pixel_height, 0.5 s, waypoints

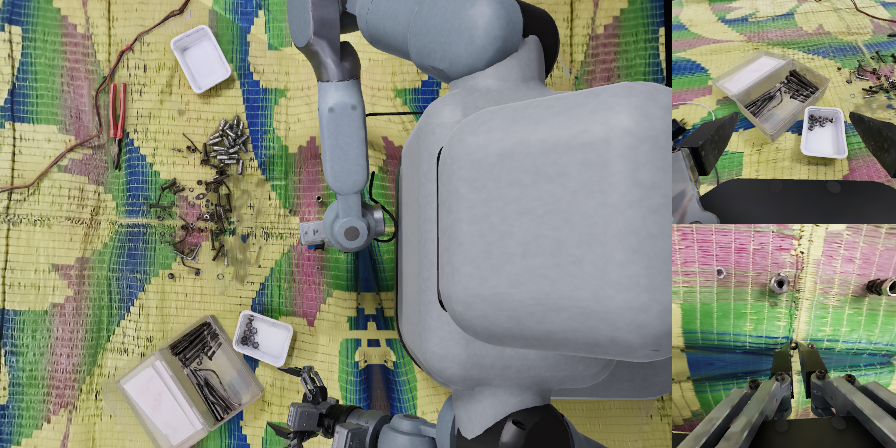R 23 1320 53, 0 100 -1, -13 1 99, 9. L -118 1135 -262, -79 59 14, 18 1 98, 101. Camera 1358, 0 100 6, 100 0 0

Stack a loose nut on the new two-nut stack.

R351224034500499500491 L273395223
